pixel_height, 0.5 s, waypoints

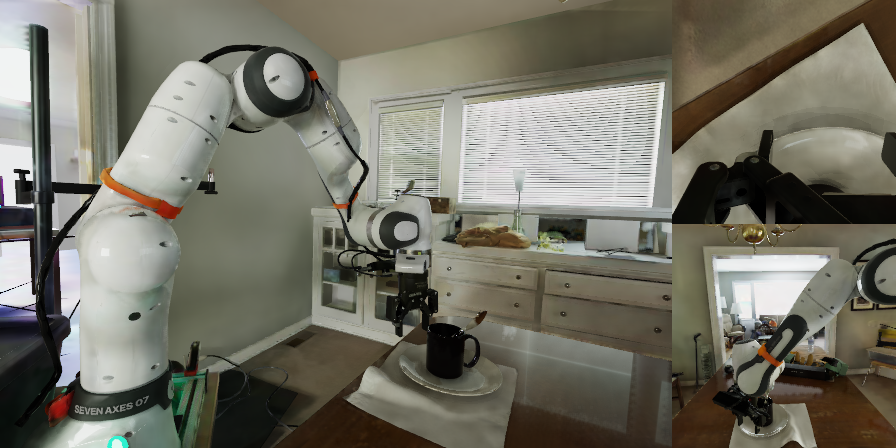R 201 341 811, 2 100 1, 90 -2 42, 81. Camera 410, 0 8 100, 100 -2 0

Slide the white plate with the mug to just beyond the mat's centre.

R413335054499501503499
